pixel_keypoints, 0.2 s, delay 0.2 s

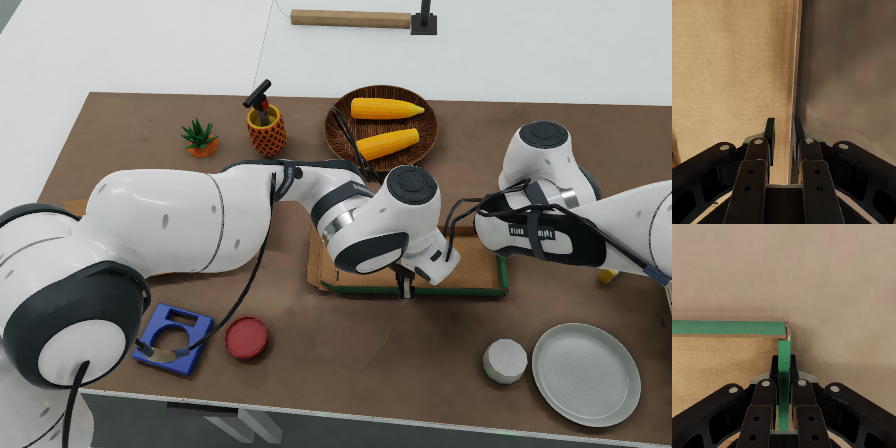R 339 44 1038, 7 52 85, 100 -1 -8, 10. L 133 112 981, 8 48 87, -1 88 -48, 18. Camera 949, -6 -52 -85

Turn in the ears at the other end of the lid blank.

R674489512657534511666534512 L545542462547592469542574464
